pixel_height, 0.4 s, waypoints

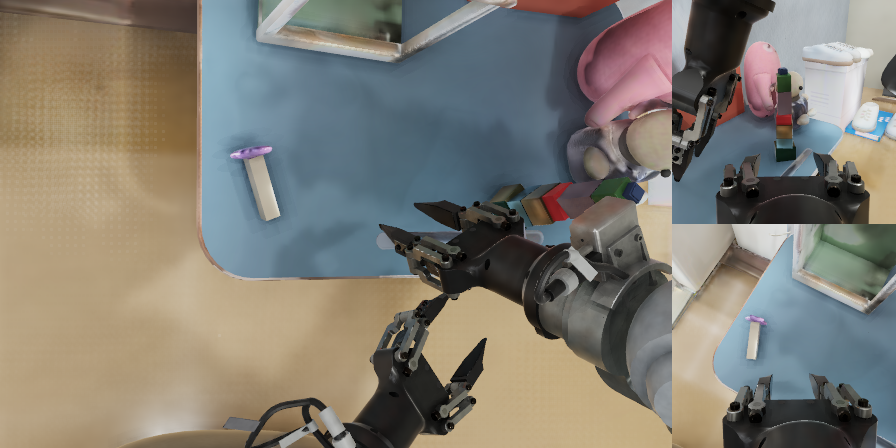R 308 560 38, -21 92 33, 87 2 49, 42. L 369 555 -59, 76 34 55, 59 0 -81, 61. Camera 716, 39 92 5, 92 -39 0

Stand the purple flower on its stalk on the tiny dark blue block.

R281186076479517488501 L464320161500500500501
